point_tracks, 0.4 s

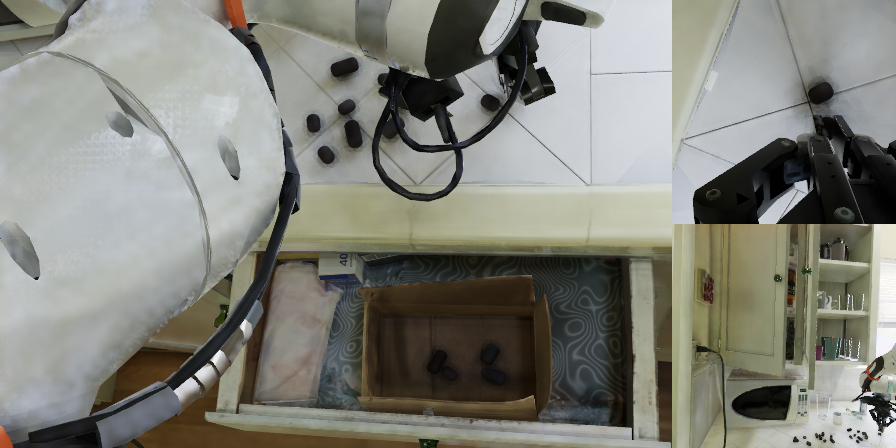R 161 -132 743, 26 31 92, -33 -86 38, 12. Camera 711, -26 -30 -92
0: (503.3, 6.6, 0.633)
1: (519.7, 93.4, 0.737)
2: (505.3, 65.7, 0.749)

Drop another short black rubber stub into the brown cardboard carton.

0: (454.2, 80.1, 0.574)
1: (479.8, 156.2, 0.680)
2: (466.5, 138.6, 0.688)
